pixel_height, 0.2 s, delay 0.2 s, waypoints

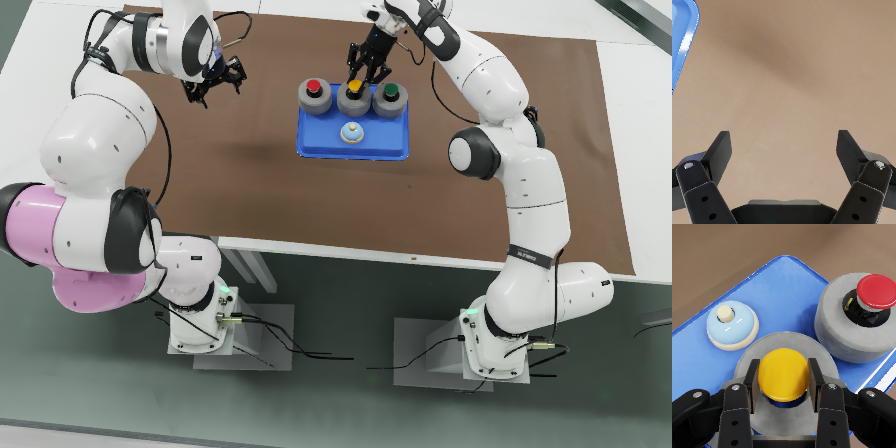R 63 1006 799, -46 74 -49, -70 3 71, 40. L -281 905 675, 0 100 0, -88 0 -48, 84. Camera 1117, 1 94 35, 100 -1 0

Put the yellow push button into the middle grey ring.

R352089082501501501460 L222099212499500500501
